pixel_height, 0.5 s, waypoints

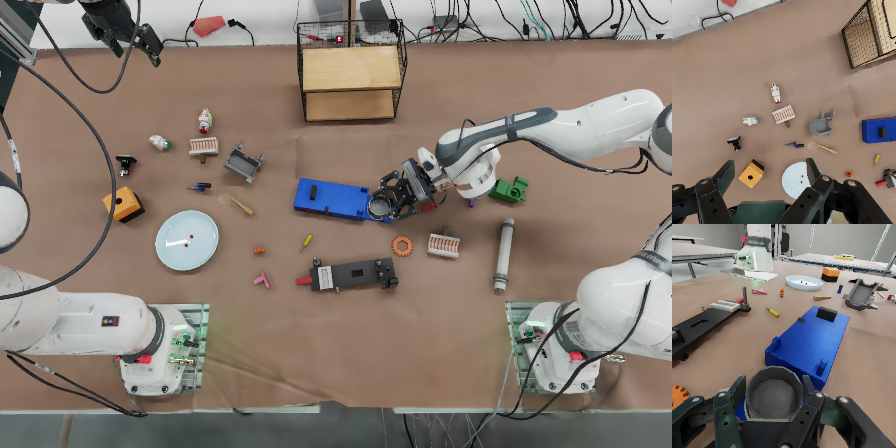R 105 1022 415, -83 50 -25, -34 -11 93, 70. L -458 657 627, -5 100 -2, 96 5 -27, 83. Camera 1055, -2 94 33, 100 2 0

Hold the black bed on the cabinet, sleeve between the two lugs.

R388201050493504497514 L156076383500509497500
